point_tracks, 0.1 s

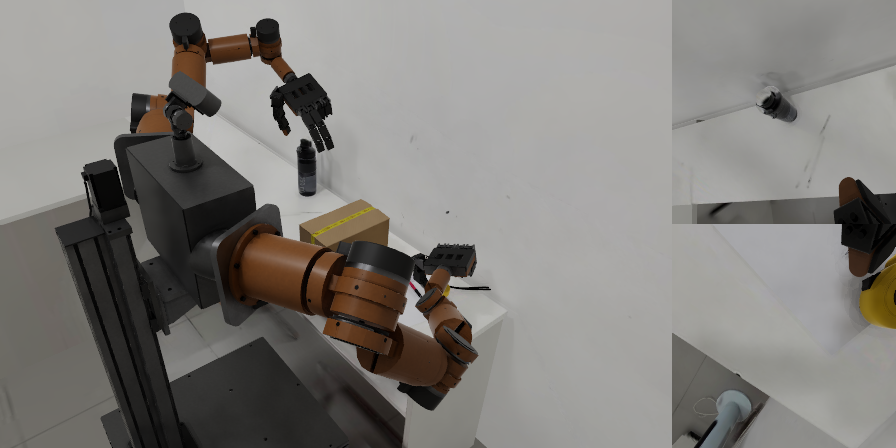R 336 189 1736, 0 83 56, -87 28 -41, 106, tips -94 -60 160, -144 -172 147, -121 -194 144, -37 -90 43, -19 -109 35. L -119 -313 1903, -11 69 72, 93 33 -18, 151, tips -93 48 166, -183 207 115, -159 231 112, -37 90 42, -19 109 35. Camera 1190, 0 -83 -56
0: (446.2, 253.5, 1.669)
1: (457.3, 277.3, 1.763)
2: (425.9, 290.1, 1.710)
3: (-0.094, -0.060, 0.160)
4: (-0.144, -0.172, 0.147)
5: (-0.121, -0.194, 0.144)
6: (-0.037, -0.090, 0.043)
7: (-0.019, -0.109, 0.035)
10: (304.1, 104.8, 1.817)
11: (324.5, 141.3, 1.888)
12: (279.6, 126.6, 1.919)
13: (-0.093, 0.048, 0.166)
14: (-0.183, 0.207, 0.115)
15: (-0.159, 0.231, 0.112)
16: (-0.037, 0.090, 0.042)
17: (-0.019, 0.109, 0.035)

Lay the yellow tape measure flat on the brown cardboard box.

0: (445.6, 256.8, 1.677)
1: (456.6, 280.4, 1.770)
2: (425.7, 293.3, 1.718)
4: (-0.144, -0.171, 0.147)
5: (-0.120, -0.193, 0.145)
7: (-0.019, -0.109, 0.034)
10: (304.1, 104.8, 1.817)
11: (324.5, 141.3, 1.888)
12: (279.7, 126.6, 1.919)
13: (-0.092, 0.048, 0.166)
14: (-0.183, 0.207, 0.114)
16: (-0.037, 0.091, 0.042)
17: (-0.018, 0.109, 0.036)
